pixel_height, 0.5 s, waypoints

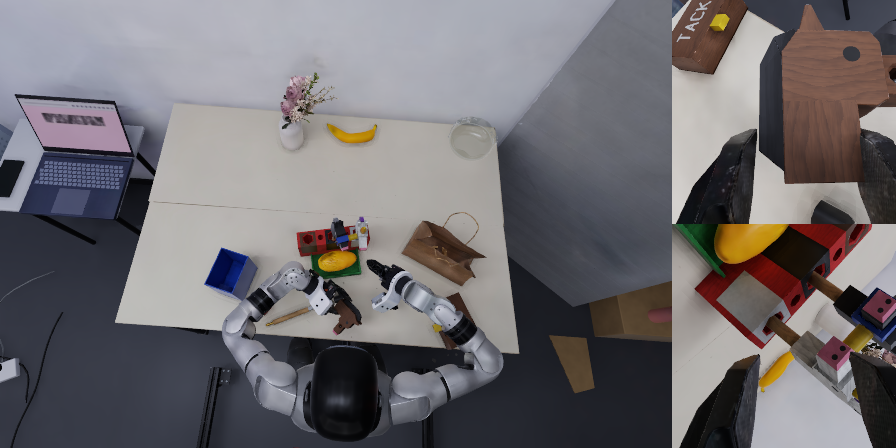R 115 935 239, -52 60 61, -69 -72 11, 44. L 31 1008 140, 77 51 -39, -61 43 -66, 43. Camera 1124, 1 93 35, 100 -1 0

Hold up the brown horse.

R370315139486426527501 L344307116500500500457
